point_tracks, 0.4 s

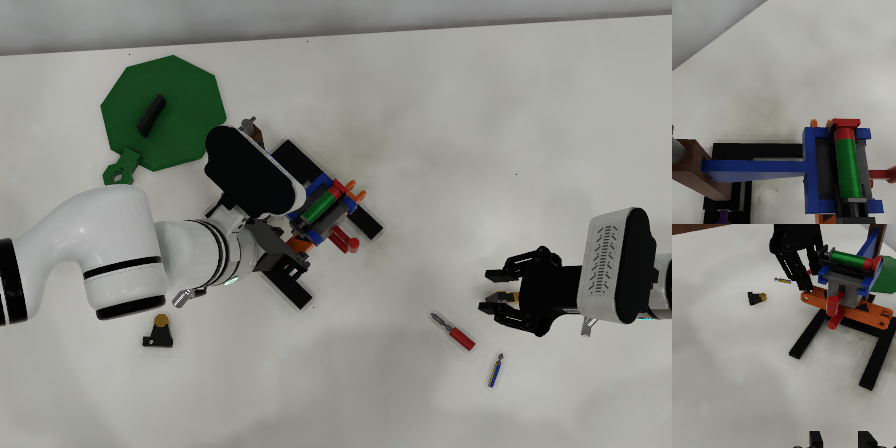R 171 72 892, -66 8 75, 25 -91 32, 30. L -55 26 912, 24 3 97, 71 68 -19, 32. Camera 1038, 0 -29 -96
0: (596.8, 289.5, 0.802)
1: (492.1, 314.0, 0.884)
2: (500.9, 270.3, 0.899)
10: (248.5, 247.5, 0.795)
11: (302.1, 263.8, 0.907)
12: (269.2, 231.3, 0.917)

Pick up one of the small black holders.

0: (586.8, 282.7, 0.812)
1: (504.4, 316.4, 0.910)
2: (509.2, 271.0, 0.923)
10: (248.6, 247.7, 0.795)
11: (302.1, 263.8, 0.907)
12: (269.5, 231.6, 0.917)
